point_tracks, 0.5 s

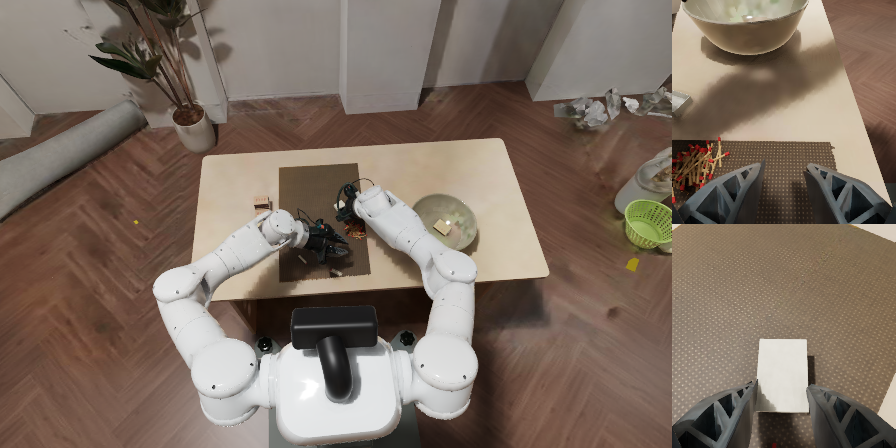R 28 -52 1428, -34 0 94, 80 -53 29, 32. L 22 74 1294, 78 25 57, 8 87 -49, 26. Camera 1262, -1 -49 -87
0: (357.4, 208.1, 1.315)
1: (338.2, 213.2, 1.420)
2: (349.9, 205.5, 1.435)
10: (312.2, 238.7, 1.225)
11: (343.6, 253.7, 1.283)
12: (342.3, 240.7, 1.305)

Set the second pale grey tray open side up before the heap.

0: (358.9, 207.3, 1.274)
1: (338.5, 210.4, 1.379)
2: (349.6, 201.9, 1.392)
10: (310.3, 238.5, 1.220)
11: (343.1, 256.4, 1.268)
12: (340.3, 238.7, 1.305)
